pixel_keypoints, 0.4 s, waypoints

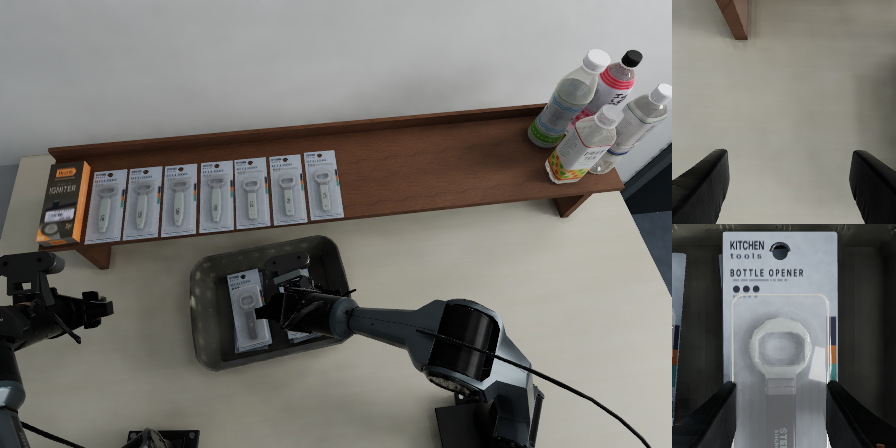R -77 157 877, -11 11 99, 97 -20 13, 49. L -424 136 705, -7 2 100, 99 -11 7, 66. Camera 902, 2 -45 -89

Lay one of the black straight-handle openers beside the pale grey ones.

R463604417446604429476594428 L198644500272617500215627499
